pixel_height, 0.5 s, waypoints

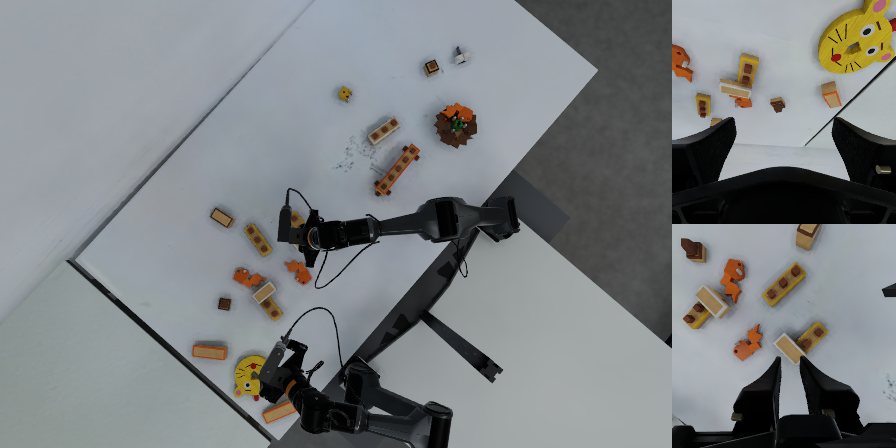R -87 1242 11, -29 96 -2, 8 5 100, 24. L -156 1170 -285, -50 82 29, -51 0 -86, 100. Camera 1340, 0 100 4, 100 0 0

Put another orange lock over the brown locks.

R301277085489512505501 L274359170500500500501
